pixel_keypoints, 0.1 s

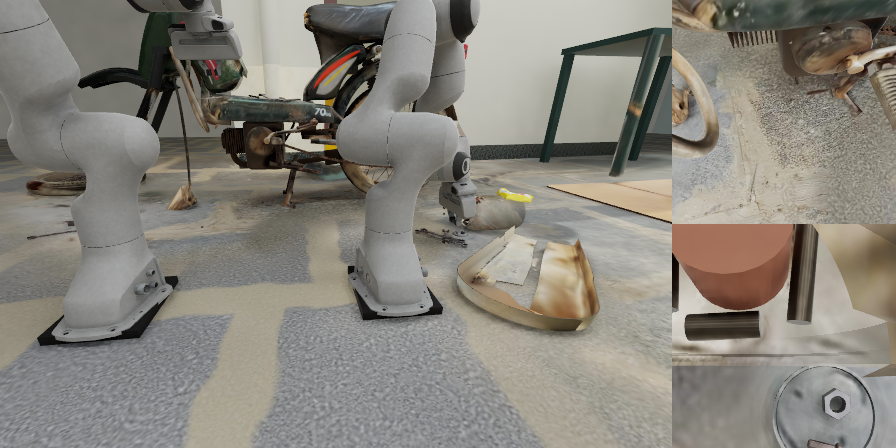R 420 -13 1067, 12 94 33, 9 32 -94, 29. L -388 -480 953, 1 78 63, 100 2 -3, 16. Camera 403, 0 -94 -35

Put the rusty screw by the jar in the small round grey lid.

R622450481620498480625503489 L367206500384273500371273500
